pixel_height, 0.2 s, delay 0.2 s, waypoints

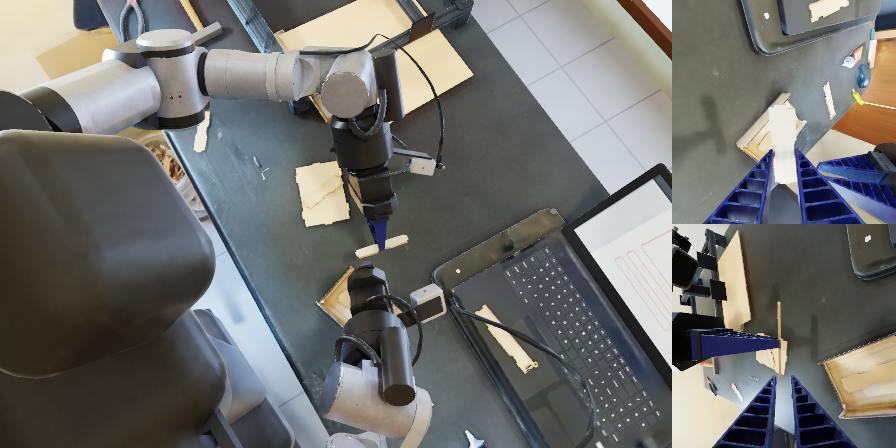R 54 894 196, 8 67 74, 25 71 -66, 17. L 74 916 247, 23 73 -65, 23 -69 -69, 23. Camera 1043, 0 96 29, 100 0 0

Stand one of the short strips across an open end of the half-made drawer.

R370269149500500499499 L383245132497497499494
